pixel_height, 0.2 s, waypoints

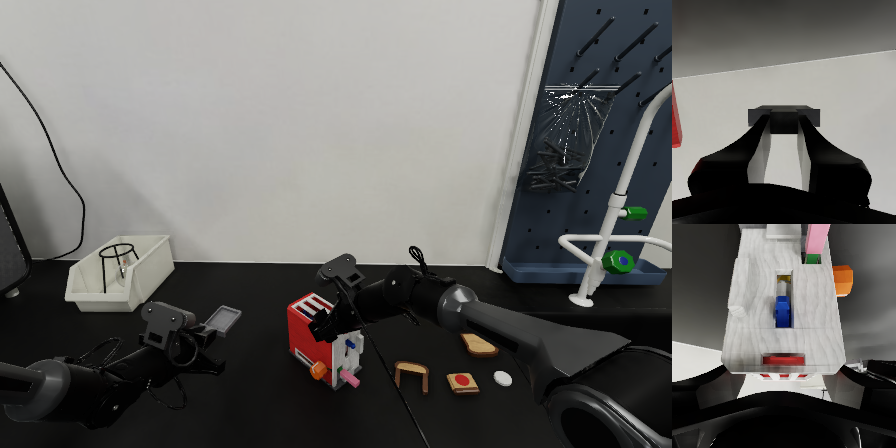R -10 410 501, -53 66 53, -70 1 -71, 74. L -251 438 488, 27 28 92, -95 -10 31, 20. Camera 531, 0 39 92, 100 0 0

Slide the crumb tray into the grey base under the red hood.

R330318120500500500458 L221344084499514499480
